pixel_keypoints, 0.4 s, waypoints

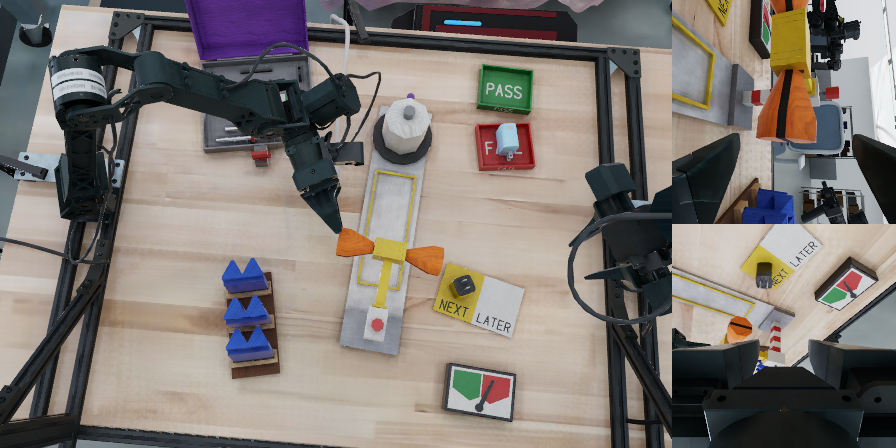R 324 44 740, -54 41 74, 35 90 -25, 41. L 0 3 870, 38 92 -4, -3 -2 -100, 74. Camera 964, 0 -26 -97

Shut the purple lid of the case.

R839494500737517501760586499 L467388489497499511500495487
